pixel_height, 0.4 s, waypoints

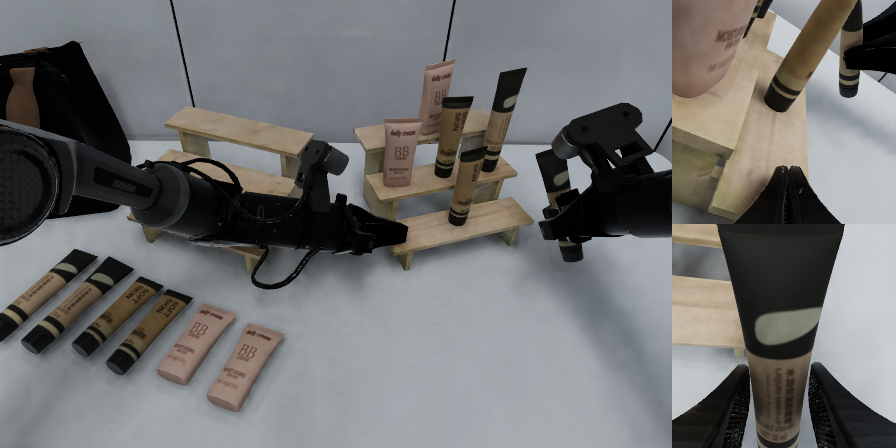R 272 350 408, -12 70 71, 93 -17 32, 31. L 78 385 406, 94 28 19, 31 -47 -83, 0. Camera 439, 1 68 74, 100 -1 0

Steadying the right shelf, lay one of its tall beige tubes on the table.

R607236078445509481469 L394238043499499503500
